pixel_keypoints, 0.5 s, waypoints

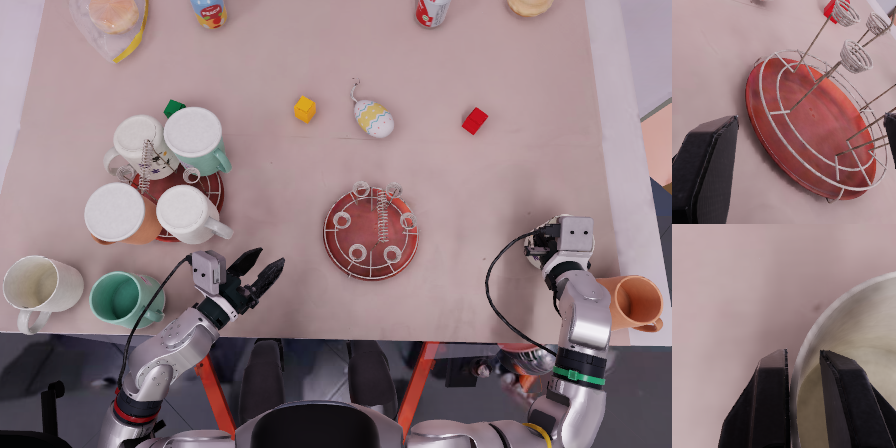R 368 17 808, 2 -56 83, 100 2 -1, 12. L -109 55 723, 61 -65 44, 73 24 -64, 54. Camera 853, 2 -26 -97

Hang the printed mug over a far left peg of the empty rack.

R737574466702508471713507471 L378630504448559495418537502
